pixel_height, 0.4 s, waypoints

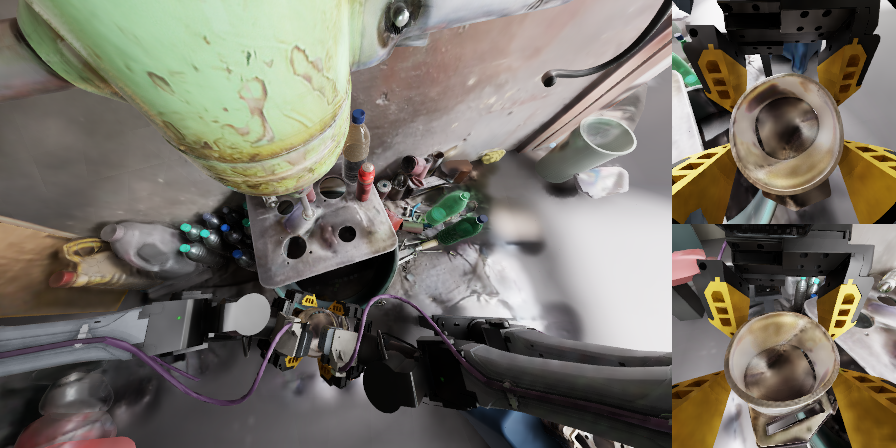R -31 492 -69, -83 52 19, 21 -2 98, 92. L -81 492 -57, 72 67 -18, -24 -1 -97, 92. Camera 569, -2 93 37, 100 3 0

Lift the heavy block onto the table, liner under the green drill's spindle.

R319327129501493513468 L304316130502498487468
